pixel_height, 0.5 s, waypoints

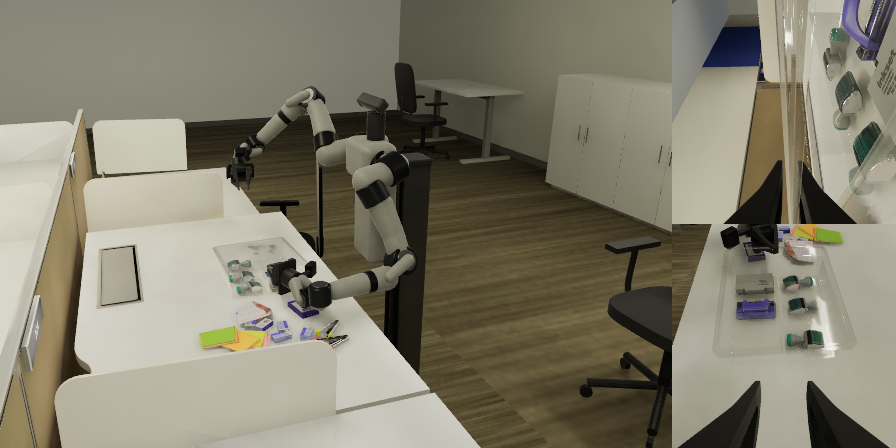R -336 608 2057, 23 48 -85, -96 -1 -27, 29. L -202 754 1666, -66 2 75, 1 100 -1, 9. Base. Camera 845, 0 34 94, 100 0 0

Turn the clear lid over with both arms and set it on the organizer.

R243187237500500500501 L271270083502500500510 B500500500
